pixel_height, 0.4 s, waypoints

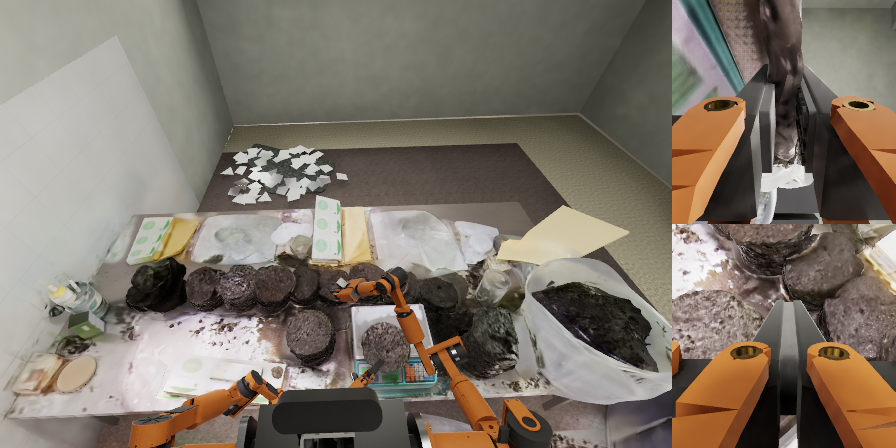R -38 1054 620, -50 76 41, 63 0 78, 0. L 139 1246 405, 73 1 69, 0 -100 1, 9. Camera 1447, -2 73 69, 100 3 0

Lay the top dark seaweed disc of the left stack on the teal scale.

R333293389500499500500 L379364201500500500529
